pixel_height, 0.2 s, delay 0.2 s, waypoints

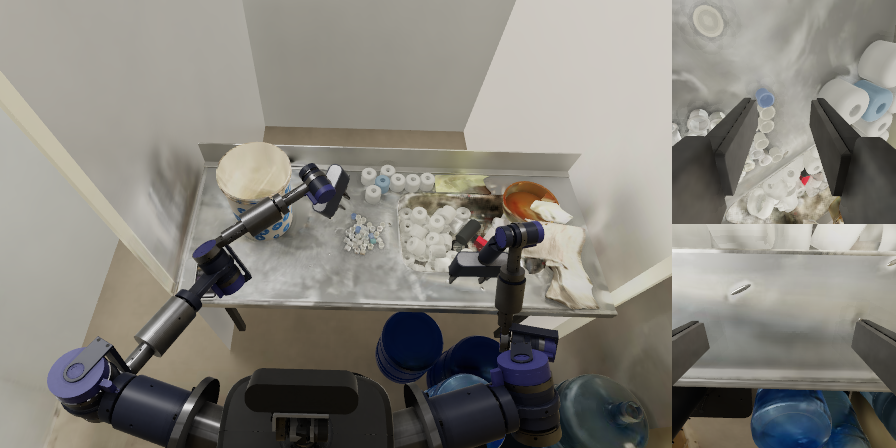R 439 1194 519, -1 100 5, 100 1 0, 90. L 48 1153 790, 35 89 29, 39 -42 82, 32. Camera 1377, 1 85 52, 100 -2 0

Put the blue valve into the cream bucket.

R466281181 L349213183497494497499
